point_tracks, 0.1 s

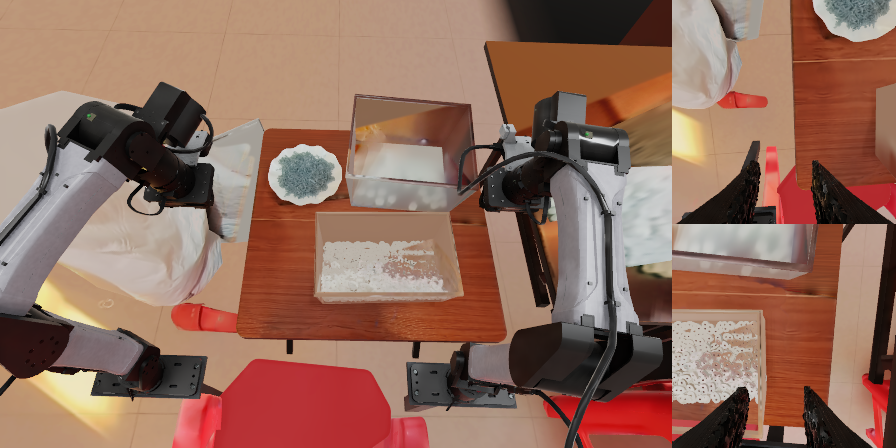R 283 -40 704, -8 20 98, 100 4 7, 35. L -242 -44 693, 6 24 97, 100 4 -7, 35. Camera 836, 2 -48 -88
0: (530.6, 181.8, 0.587)
1: (478.1, 201.2, 0.702)
2: (507.5, 202.6, 0.706)
10: (168.0, 174.5, 0.577)
11: (215.4, 199.8, 0.691)
12: (185.2, 198.6, 0.695)

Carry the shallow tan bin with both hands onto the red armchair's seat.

0: (519.7, 186.3, 0.609)
1: (470.6, 212.8, 0.719)
2: (499.2, 214.3, 0.724)
10: (194.8, 178.9, 0.591)
11: (236.3, 208.2, 0.702)
12: (206.2, 208.5, 0.705)
